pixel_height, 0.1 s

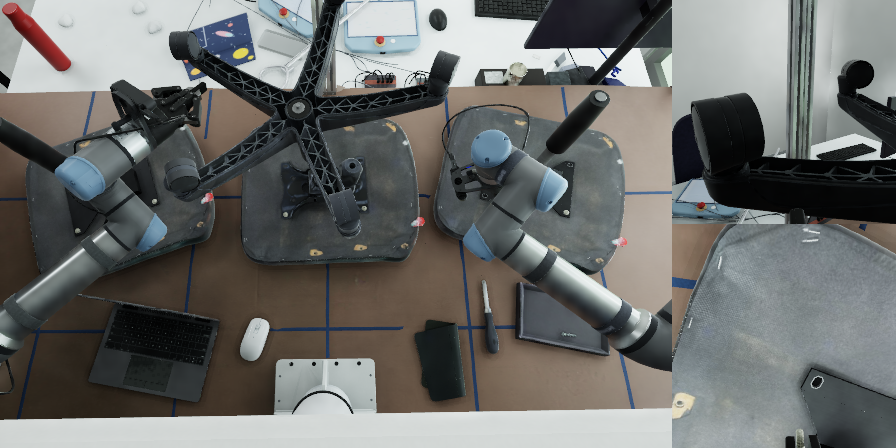R 434 989 429, 40 91 9, -15 -3 99, 12. L -292 705 547, 56 22 80, 82 0 -57, 0. Camera 1131, 0 95 32, 100 0 0

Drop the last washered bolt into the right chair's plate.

R489187118501497483488 L201089426
